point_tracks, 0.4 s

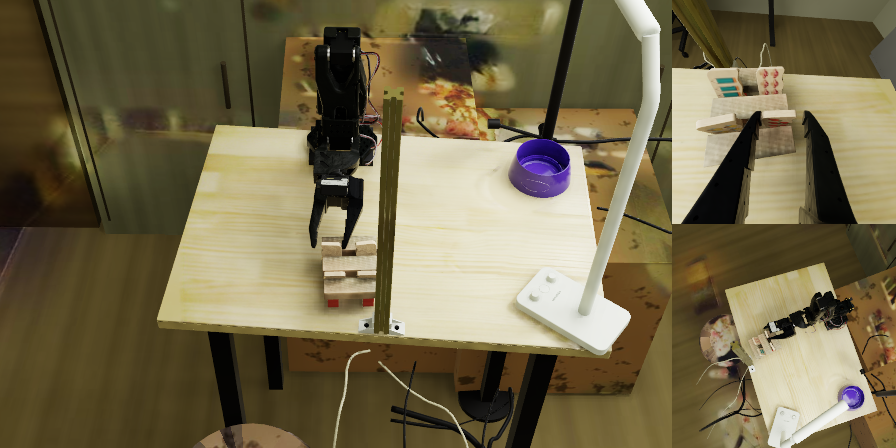R -6 20 1242, -4 90 -44, -100 -2 4, 32. Camera 991, -1 -67 -74
0: (335.3, 161.6, 1.294)
1: (351.2, 239.2, 1.240)
2: (312.7, 238.4, 1.243)

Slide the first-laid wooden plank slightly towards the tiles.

0: (337.0, 149.5, 1.279)
1: (354.6, 229.1, 1.230)
2: (314.2, 228.5, 1.232)
